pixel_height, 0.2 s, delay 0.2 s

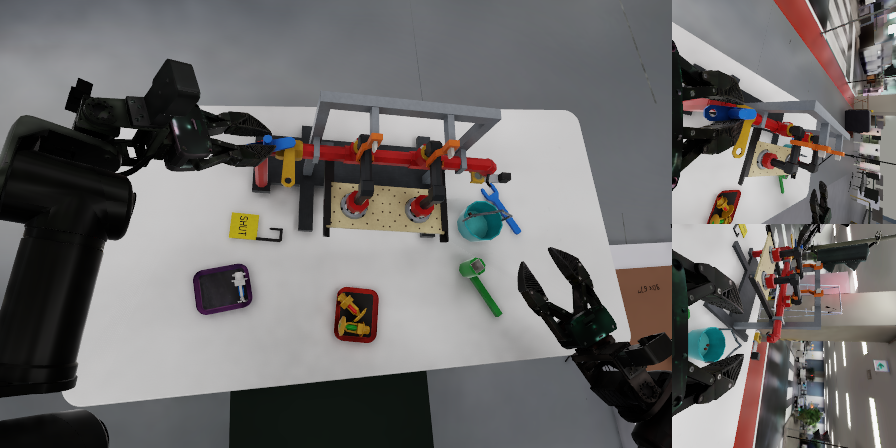R 475 667 134, -44 10 89, 90 -1 44, 60. L -13 620 300, 80 53 28, 33 -1 -94, 21. Camera 850, 16 95 25, 99 -16 0

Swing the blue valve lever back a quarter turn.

R536256183500500500501 L267134232501509500499
